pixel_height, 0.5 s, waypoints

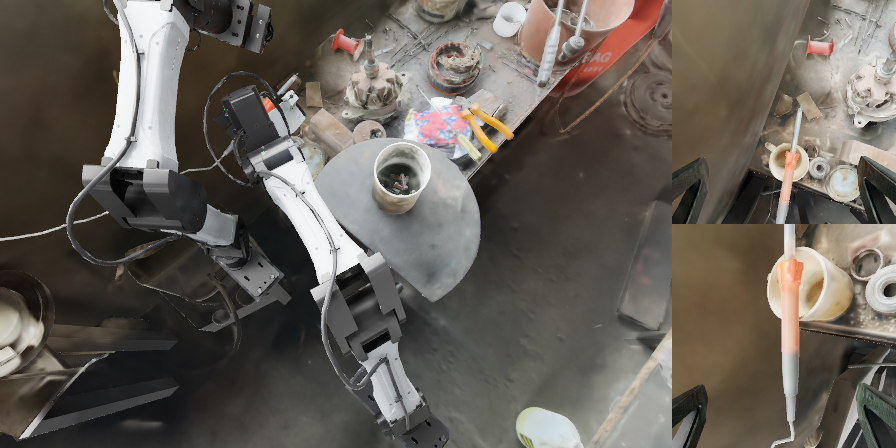R -169 690 406, -33 70 63, 58 68 -45, 97. L -162 542 527, 24 80 56, 92 -1 -39, 98. Camera 849, 0 96 29, 100 0 0

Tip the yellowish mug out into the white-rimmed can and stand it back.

R251130165501500501501 L242024307500500500501
